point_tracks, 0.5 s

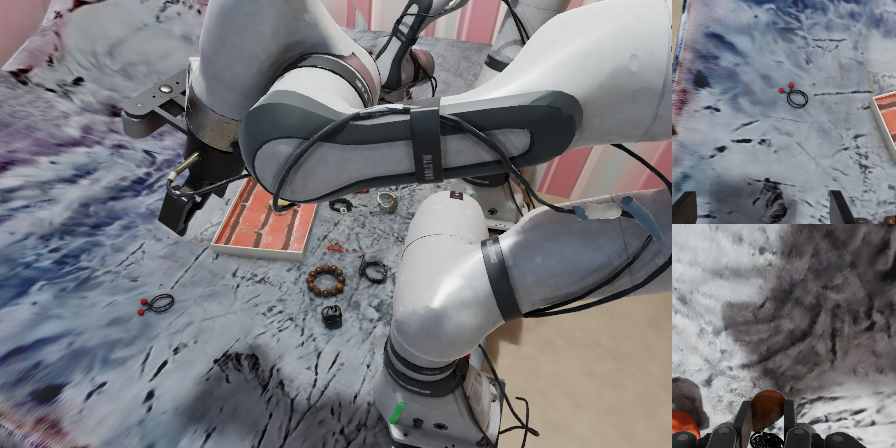R 160 -208 1301, 2 87 50, 97 -13 18, 26. L -199 -16 597, -42 54 73, 40 -61 68, 89. Camera 767, 0 -76 -66
0: (388.4, 120.1, 1.241)
1: (380.0, 158.7, 1.297)
2: (393.8, 157.2, 1.305)
10: (215.4, 157.8, 0.509)
11: (220.5, 191.7, 0.634)
12: (173.2, 236.4, 0.560)

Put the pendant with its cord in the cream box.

0: (390.6, 119.2, 1.232)
1: (386.6, 157.9, 1.289)
2: (392.8, 157.1, 1.292)
